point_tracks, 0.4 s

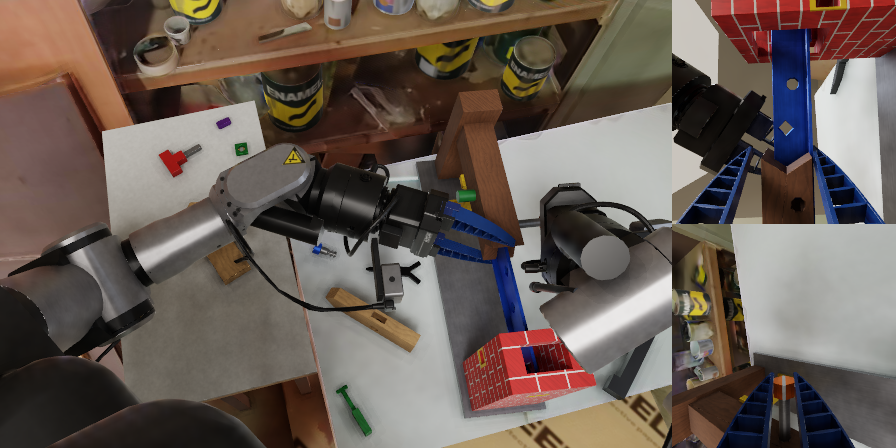R 275 -3 710, 17 -22 96, 8 98 20, 19. L 200 28 682, 95 30 -11, -2 40 92, 60. Camera 775, 0 -41 -91
0: (569.6, 245.3, 0.595)
1: (547.9, 207.2, 0.706)
2: (548.0, 236.5, 0.714)
10: (403.8, 217.6, 0.696)
11: (487.7, 257.6, 0.719)
12: (506.0, 234.5, 0.646)

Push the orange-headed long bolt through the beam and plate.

0: (564.2, 245.6, 0.595)
1: (543.0, 214.7, 0.708)
2: (543.1, 229.7, 0.712)
10: (403.7, 217.8, 0.696)
11: (487.6, 257.6, 0.719)
12: (505.8, 234.7, 0.646)
